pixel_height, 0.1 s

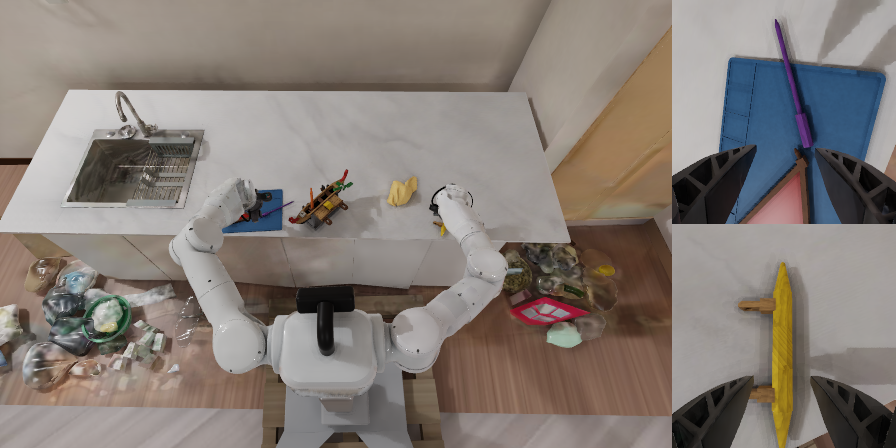R 417 1296 742, 20 93 30, 92 -8 -38, 44. L -332 1265 778, 5 93 36, 19 35 -92, 45. Camera 1351, -2 88 48, 100 2 0

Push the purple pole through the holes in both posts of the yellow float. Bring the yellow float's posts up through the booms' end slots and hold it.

R448217055500500500501 L259209074496491496499
